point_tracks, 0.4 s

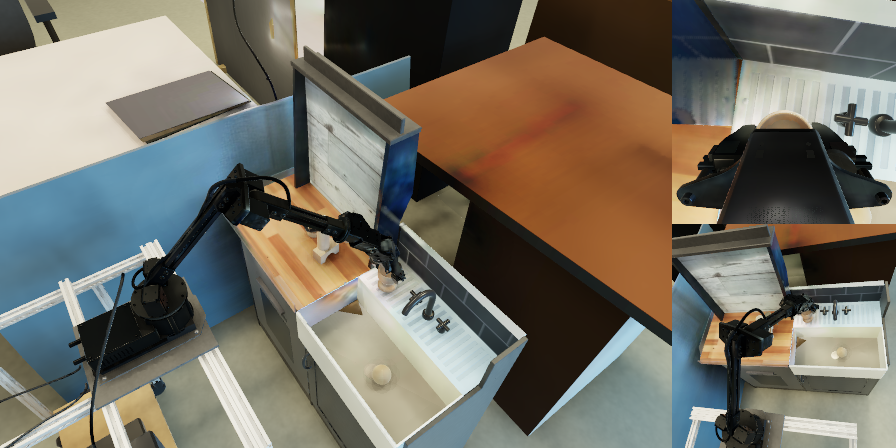R 116 100 1015, 31 42 85, 68 53 -51, 46. Camera 963, 0 -68 -73
0: (376.4, 249.6, 0.913)
1: (378.6, 261.3, 1.032)
2: (401.1, 279.1, 0.999)

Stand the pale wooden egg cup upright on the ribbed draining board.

0: (375.8, 251.7, 0.920)
1: (375.5, 262.2, 1.041)
2: (401.3, 282.4, 1.003)
